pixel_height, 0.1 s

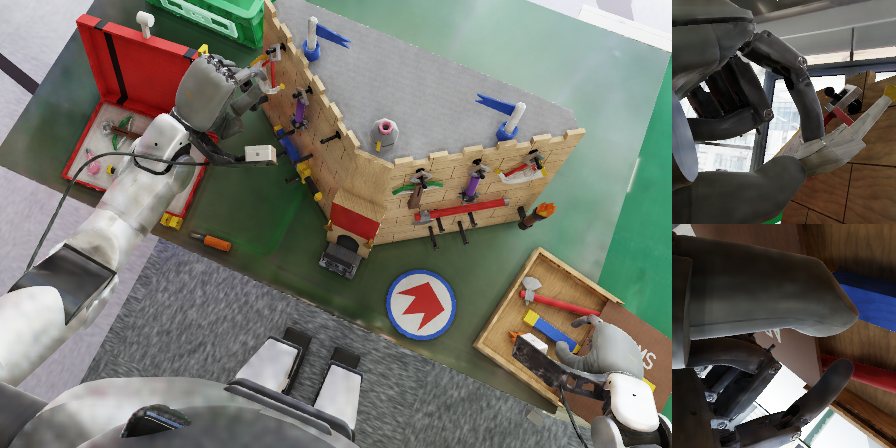R 412 924 21, -8 99 -10, 58 12 80, 36, tips 97 90 121, 81 159 120, 44 105 59, 26 112 67, 5 111 69. L -119 744 419, 62 45 64, -33 89 -30, 12, tips 46 -111 134, 37 -143 127, 12 -108 69, -7 -113 76, -29 -111 74. Camera 974, 0 97 24, 100 0 0

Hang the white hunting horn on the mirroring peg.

R569338050500500500498t500499500i500500500 L263083227500500500488t500501500i500500500
